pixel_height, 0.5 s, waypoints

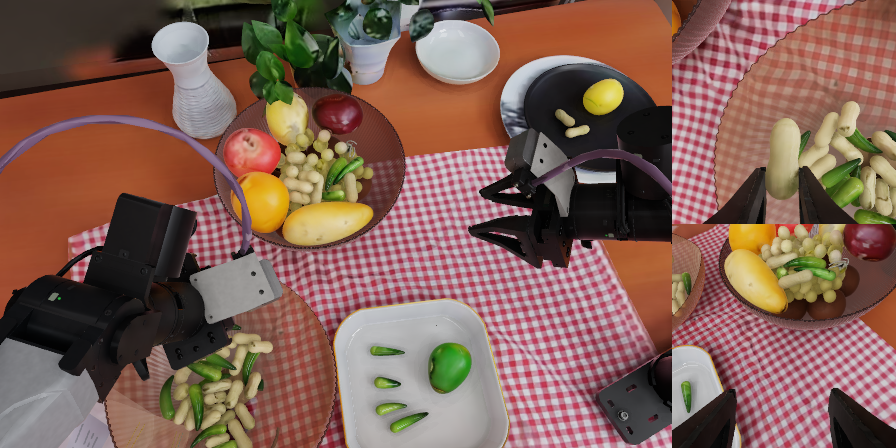R 172 518 256, -80 54 27, 37 9 93, 48. L -136 576 162, 21 93 31, 43 19 -88, 16. Camera 698, 0 91 42, 100 0 0

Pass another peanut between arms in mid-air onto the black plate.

R445247191507490518499 L217318136494480480495
